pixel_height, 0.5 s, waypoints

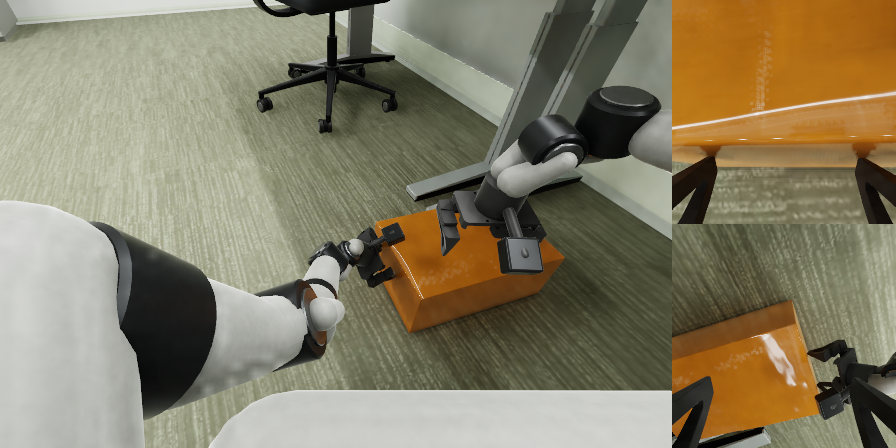R 223 391 343, -2 100 1, -100 -2 0, 89. L 136 665 538, 65 68 34, 30 17 -94, 89. Base. Camera 776, 1 70 71, 100 -2 0

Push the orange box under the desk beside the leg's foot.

R474249385500500500499 L385261111500500500500 B503476504
